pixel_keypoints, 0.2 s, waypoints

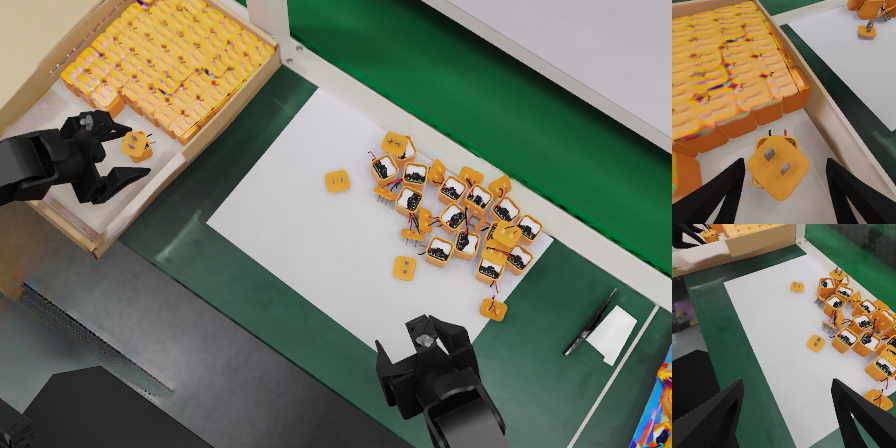R 87 138 1263, -34 -53 78, 91 -41 12, 69. L -283 -100 1441, 73 -17 66, 43 86 -26, 64. Camera 1394, 0 -29 -96

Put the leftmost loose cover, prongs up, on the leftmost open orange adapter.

R612765500536692500604644500 L205396471299419472274338473
